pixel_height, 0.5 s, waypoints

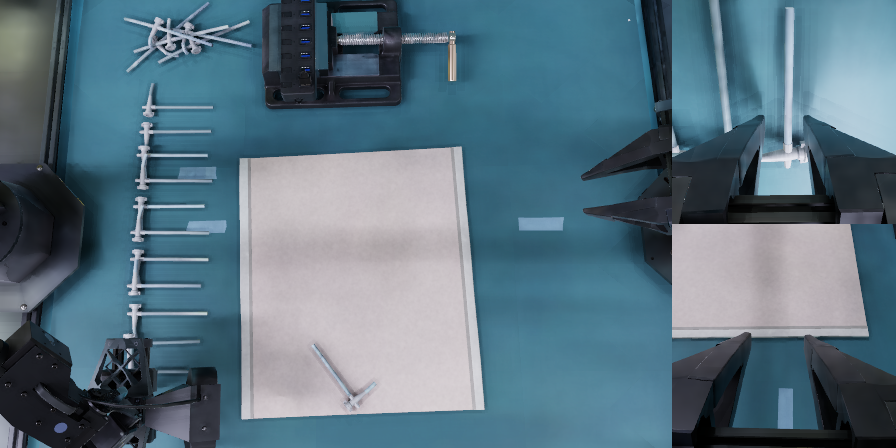R 248 586 163, -82 57 1, 1 0 100, 30. L -264 763 -52, -4 100 3, 1 3 -100, 20. Camera 784, -3 97 22, 100 3 0

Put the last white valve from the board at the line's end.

R600192198500500500499 L200403078500412497501
